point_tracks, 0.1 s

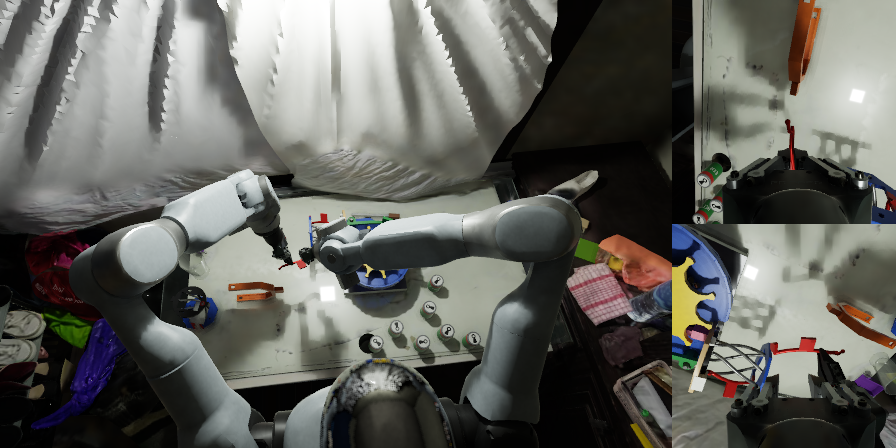R -73 71 1065, -31 7 95, -86 41 -32, 35. L -127 108 1112, 24 59 77, -25 -73 64, 6. Camera 1230, 0 -46 -89
0: (321.2, 249.8, 0.951)
1: (317.6, 245.9, 1.073)
2: (299.7, 254.7, 1.056)
10: (275.2, 238.6, 1.020)
11: (289.8, 259.1, 1.120)
12: (291.4, 266.3, 1.104)

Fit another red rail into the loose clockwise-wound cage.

0: (318.9, 253.5, 0.948)
1: (316.6, 248.7, 1.071)
2: (298.4, 257.8, 1.054)
10: (274.9, 234.0, 1.019)
11: (289.8, 255.9, 1.118)
12: (291.2, 261.4, 1.105)
